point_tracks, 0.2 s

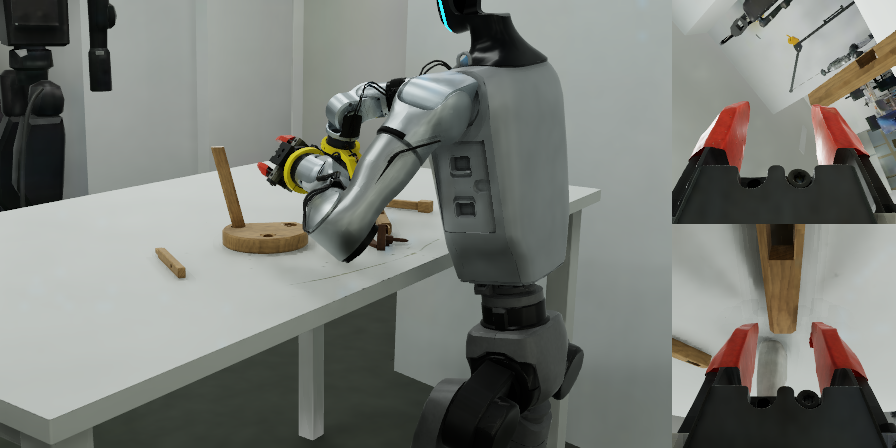R -9 -44 1600, -16 85 50, -88 11 -46, 34. L -97 -107 1363, -51 -29 81, -57 82 -7, 41. Camera 352, 1 -97 -23
0: (341.6, 139.0, 1.539)
1: (344.1, 197.7, 1.612)
2: (317.5, 200.7, 1.587)
10: (310.9, 172.9, 1.266)
11: (261.0, 170.0, 1.361)
12: (283.9, 137.7, 1.365)

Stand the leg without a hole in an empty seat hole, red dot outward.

0: (340.5, 143.9, 1.546)
1: (343.8, 201.8, 1.620)
2: (317.0, 205.2, 1.595)
10: (311.0, 173.1, 1.266)
11: (261.2, 169.8, 1.361)
12: (283.7, 138.0, 1.365)
